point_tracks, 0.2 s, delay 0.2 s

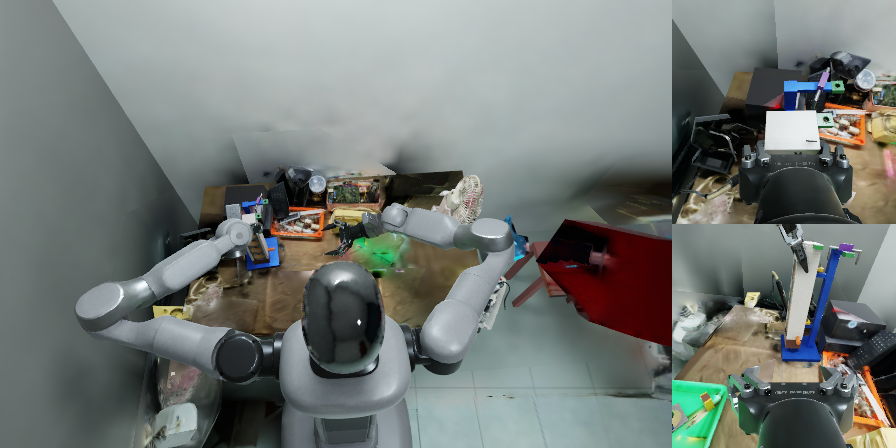R -49 68 1479, -85 28 44, -10 -91 40, 92. L -304 15 1403, -7 -7 100, 99 -14 6, 65. Camera 1502, -2 -49 -87
0: (351.2, 233.7, 1.426)
1: (324.0, 257.0, 1.456)
2: (321.5, 228.6, 1.501)
10: (243.3, 231.4, 1.284)
11: (261.0, 226.6, 1.406)
12: (236.6, 230.1, 1.401)

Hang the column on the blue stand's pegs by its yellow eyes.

0: (351.2, 233.6, 1.426)
1: (324.0, 257.0, 1.456)
2: (321.5, 228.5, 1.501)
10: (243.6, 232.5, 1.290)
11: (255.5, 228.5, 1.411)
12: (243.0, 230.2, 1.408)
